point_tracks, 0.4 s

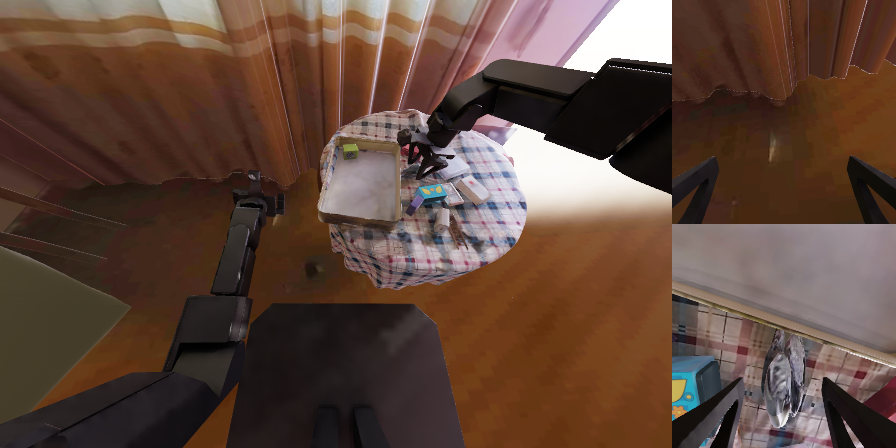R 225 -156 530, -21 52 83, -17 -85 49, 59. L -239 -97 631, -8 -49 87, 99 6 13, 99. Base. Camera 418, 0 -50 -87
0: (445.2, 128.6, 0.431)
1: (421.3, 178.9, 0.511)
2: (410.7, 159.0, 0.550)
10: (254.4, 210.6, 0.527)
11: (283.0, 196.6, 0.639)
12: (246.1, 193.8, 0.623)
base: (0.000, 0.000, 0.000)

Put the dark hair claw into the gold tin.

0: (442.7, 133.0, 0.440)
1: (419.7, 182.0, 0.520)
2: (409.1, 161.8, 0.559)
10: (254.4, 210.6, 0.527)
11: (283.0, 196.7, 0.639)
12: (246.1, 193.9, 0.623)
base: (0.000, 0.000, -0.001)
